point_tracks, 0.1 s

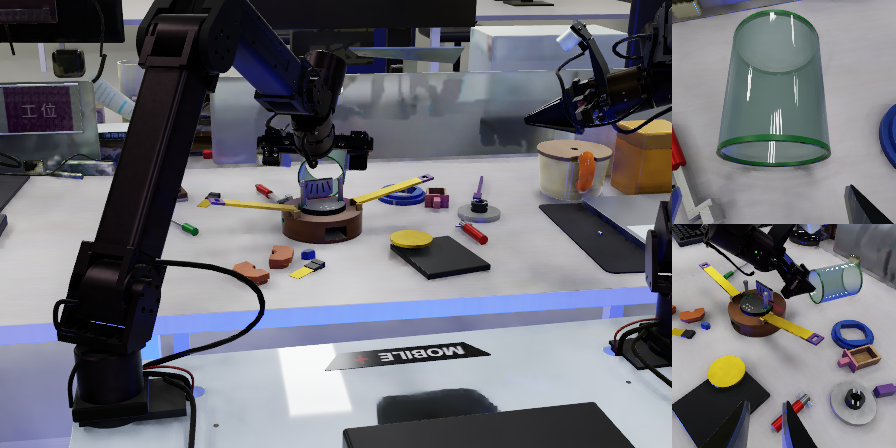R 264 -140 1102, -86 20 47, 40 -30 86, 18. L -29 -93 1312, 3 32 95, 100 5 -5, 86. Camera 437, 1 -94 -35
0: (628.9, 93.2, 1.046)
1: (533.0, 121.2, 1.086)
2: (538.7, 115.5, 1.119)
10: (313.3, 132.5, 1.199)
11: (351.2, 166.1, 1.310)
12: (283.7, 163.1, 1.315)

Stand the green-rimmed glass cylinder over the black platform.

0: (628.9, 93.3, 1.046)
1: (532.9, 121.4, 1.085)
2: (538.8, 115.5, 1.119)
10: (313.5, 131.1, 1.198)
11: (353.1, 162.1, 1.310)
12: (285.0, 161.0, 1.316)
